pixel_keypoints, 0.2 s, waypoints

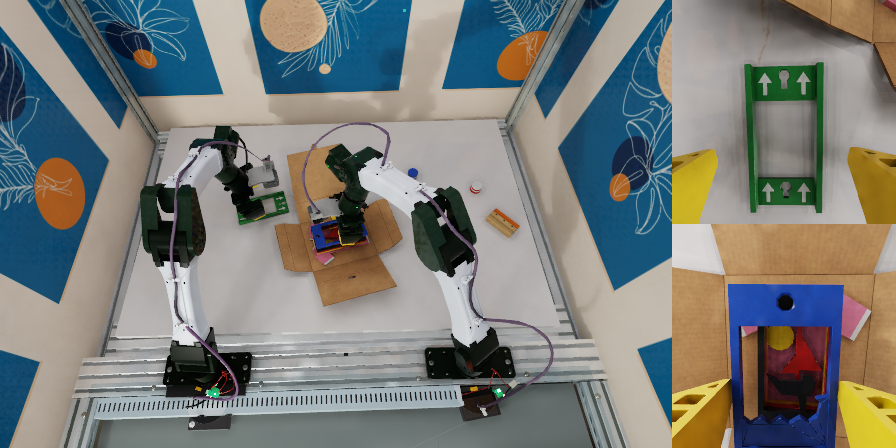R 10 11 1020, -27 62 74, -28 -79 55, 71. L -221 -73 1089, 35 38 86, 29 83 -48, 92. Camera 956, -2 -50 -86

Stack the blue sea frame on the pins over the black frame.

R516459494506519504497481493 L397431500426488498418436502
